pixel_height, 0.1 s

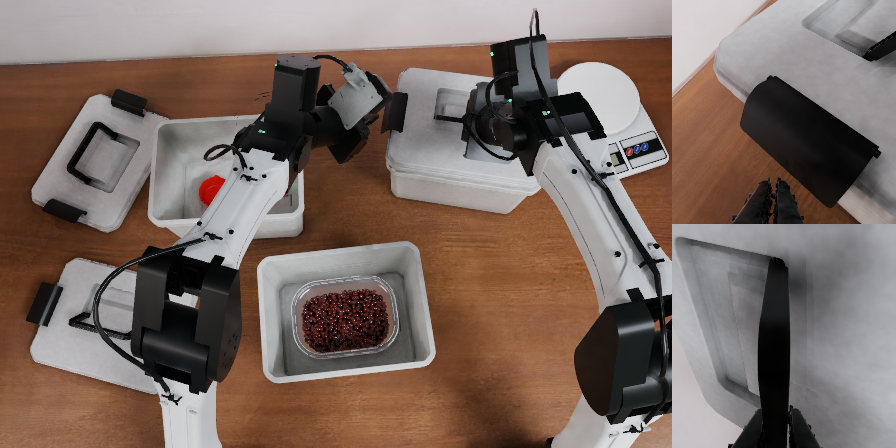R 169 737 418, -18 84 51, -16 49 -86, 7. L 24 767 447, 67 57 47, 53 7 -85, 0. Camera 913, -4 94 33, 100 4 0

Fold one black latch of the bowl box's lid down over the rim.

R468122172499499499493 L379123128498499501500
